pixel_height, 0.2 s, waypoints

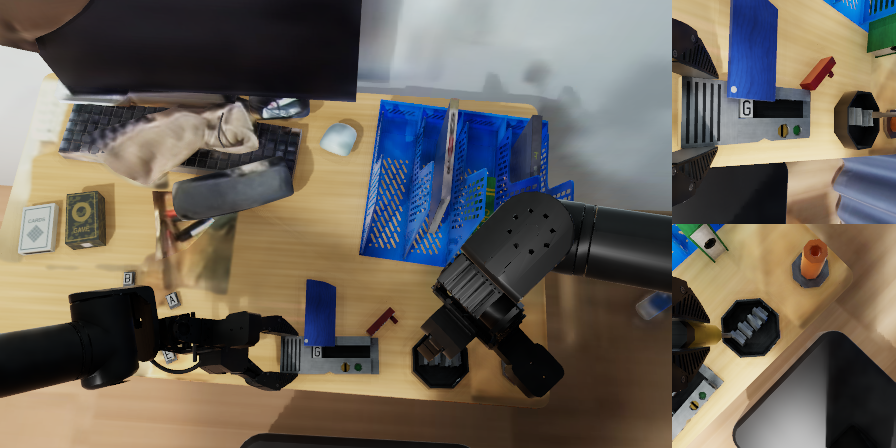R 155 895 137, 0 100 -1, -75 0 -66, 22. L -79 1053 135, 65 76 1, 0 1 -100, 64. Camera 1071, 0 94 34, 100 0 0

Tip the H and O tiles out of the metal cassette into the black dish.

R480313200503531498478 L290355018500500500459
